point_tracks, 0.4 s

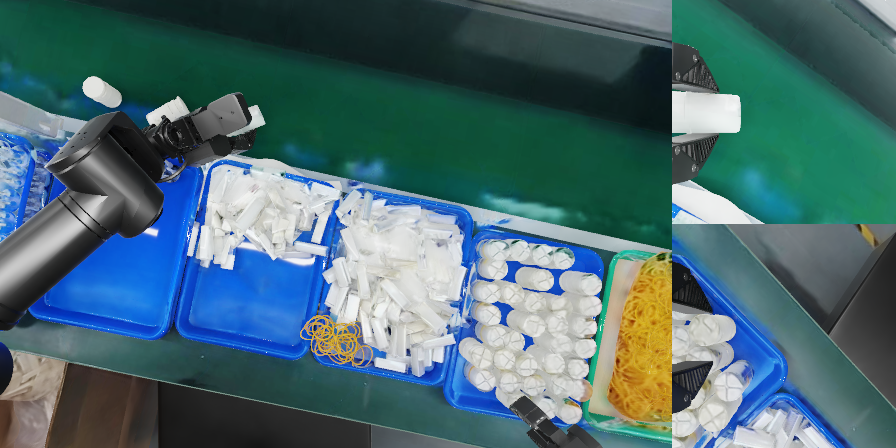R 305 311 745, -8 0 100, -58 -81 -5, 46. L -170 -187 857, 27 -37 89, 37 89 26, 39. Camera 920, 1 -3 -100
0: (572.1, 456.4, 0.626)
1: (539.3, 435.5, 0.747)
2: (516.3, 402.8, 0.744)
10: (209.6, 134.4, 0.750)
11: (249.6, 136.8, 0.864)
12: (236.1, 106.1, 0.849)

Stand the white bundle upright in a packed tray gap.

0: (569.2, 437.9, 0.608)
1: (526.8, 415.9, 0.732)
2: (500.8, 380.0, 0.717)
10: (200.8, 135.6, 0.695)
11: (252.4, 137.5, 0.801)
12: (244.2, 112.3, 0.793)
